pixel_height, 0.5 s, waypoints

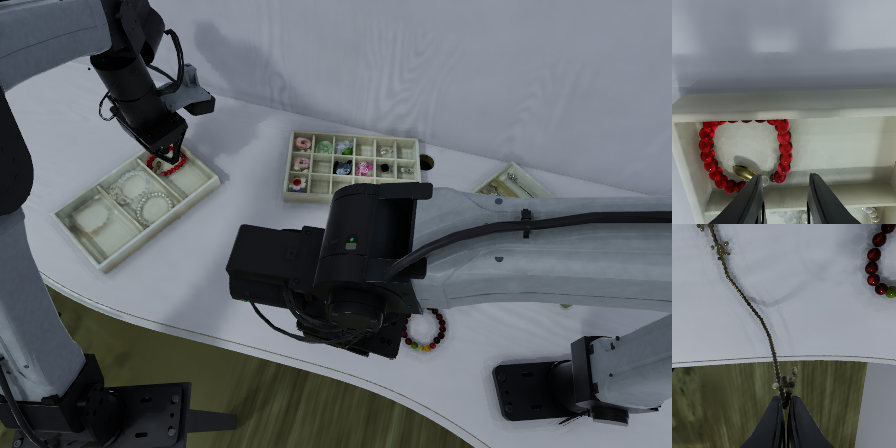R 33 478 100, 2 100 0, 96 -2 -29, 5. L -260 542 401, 0 100 -2, 74 -2 -67, 23. Camera 593, 3 89 45, 100 -3 0

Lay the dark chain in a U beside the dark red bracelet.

R382325067503486512497 L168152051500500500501
